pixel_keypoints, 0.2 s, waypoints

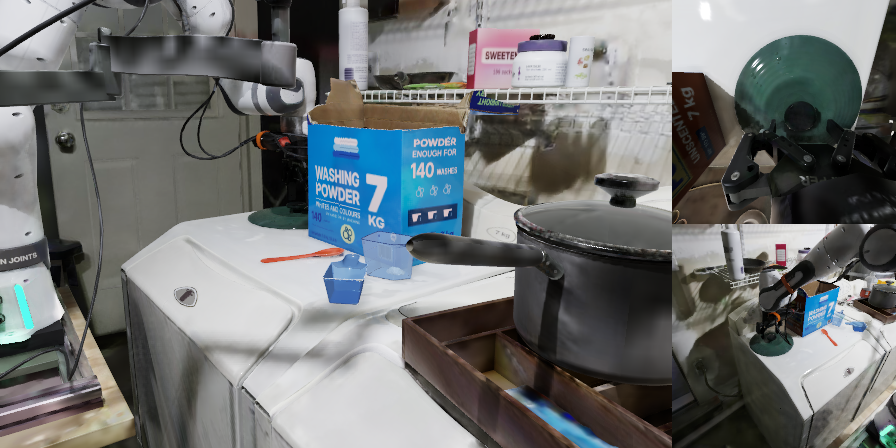R -88 -52 1342, 1 97 24, -56 -20 80, 83. Camera 307, 0 -97 -24

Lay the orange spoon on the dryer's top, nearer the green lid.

R452366470464445471446436470
